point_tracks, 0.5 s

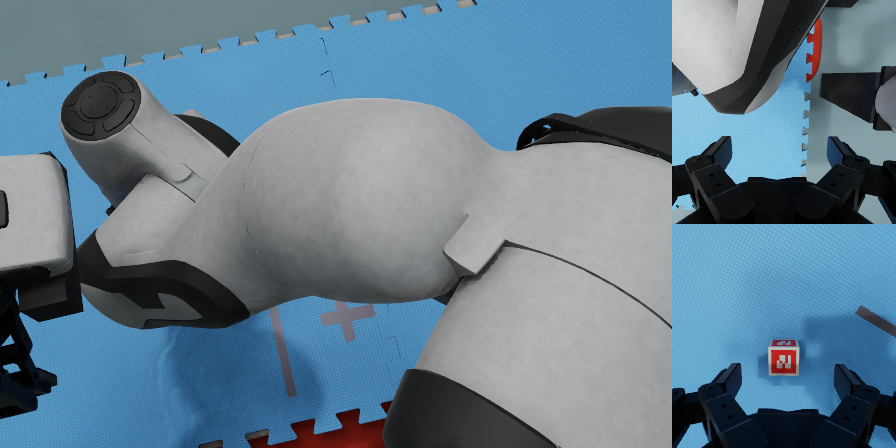R -190 13 893, 1 34 94, 68 69 -25, 81. L -223 73 532, 2 36 93, 24 91 -35, 85. Camera 925, 0 -34 -94
0: (160.8, 198.7, 0.780)
1: (158.6, 206.7, 0.905)
2: (209.7, 262.6, 0.880)
10: (-50.1, 274.6, 0.420)
11: (41.5, 391.6, 0.513)
12: (28.7, 256.6, 0.550)

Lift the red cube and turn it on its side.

0: (166.6, 208.2, 0.815)
1: (167.8, 220.4, 0.938)
2: (206.9, 263.1, 0.918)
